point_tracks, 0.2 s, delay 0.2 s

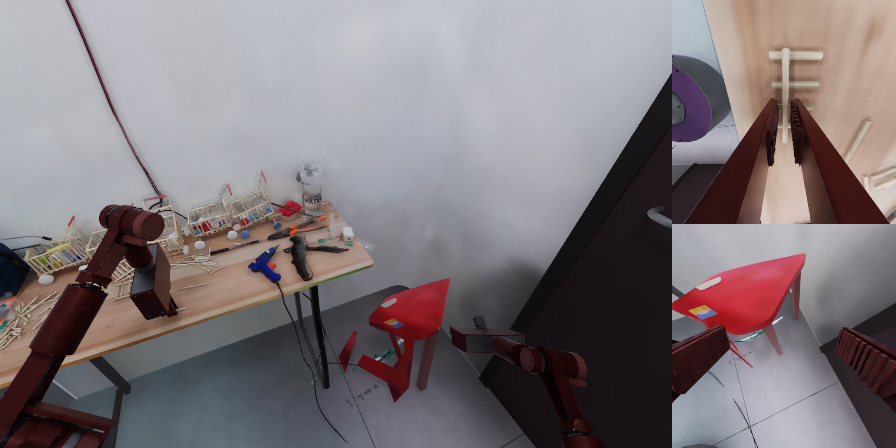R 408 329 893, 2 16 99, 100 1 -2, 92. L -424 220 748, 1 78 62, -38 -57 73, 10. Base. Camera 647, -1 -79 -61
0: (488.3, 340.3, 0.775)
1: (450.4, 330.8, 0.894)
2: (487.2, 331.4, 0.892)
10: (152.4, 278.2, 0.674)
11: (171.3, 304.9, 0.759)
12: (171.0, 314.0, 0.737)
base: (0.000, 0.000, 0.000)

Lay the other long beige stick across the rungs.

0: (488.4, 340.3, 0.775)
1: (450.4, 330.8, 0.894)
2: (487.2, 331.4, 0.892)
10: (151.6, 272.7, 0.666)
11: (171.0, 300.2, 0.752)
12: (170.6, 309.4, 0.730)
